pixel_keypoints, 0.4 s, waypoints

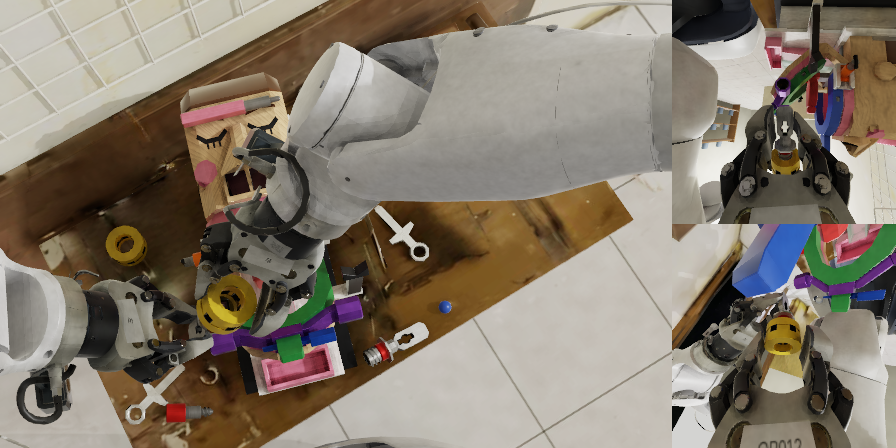R -95 69 792, -49 57 66, 86 42 27, 49. L -136 103 852, 60 15 78, -22 -91 35, 23. Camera 1114, 0 -26 -97

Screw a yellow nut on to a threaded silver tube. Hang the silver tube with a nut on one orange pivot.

R453503503363598505421637501 L256650500356641497361684503
